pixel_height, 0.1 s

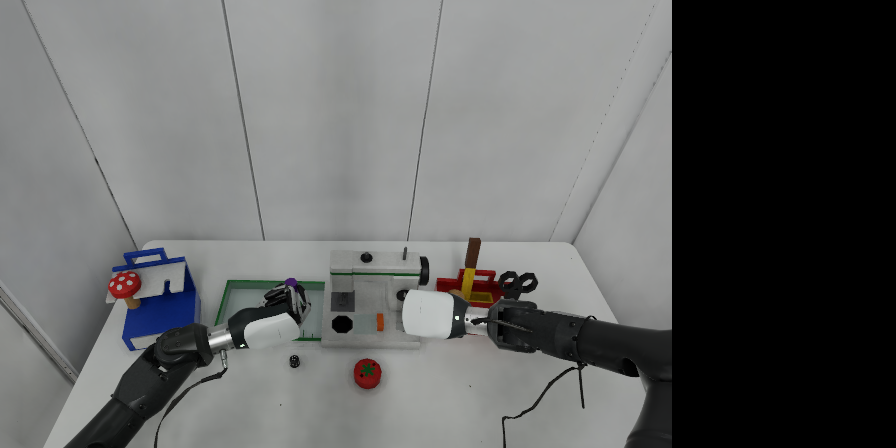R 167 756 505, 2 97 25, -100 1 4, 30, tips -60 126 174, -54 180 166, -41 122 106, -59 127 97, -85 124 93. L -97 658 531, 18 3 98, 98 1 -18, 23, tips -6 131 184, -6 174 180, 5 124 115, 24 130 113, 45 130 116. Camera 828, -1 67 74, 100 1 0

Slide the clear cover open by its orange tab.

R418326072500500500506t500500500i500499500r500500500l500500500 L272287176501493500477t500499500i500499500
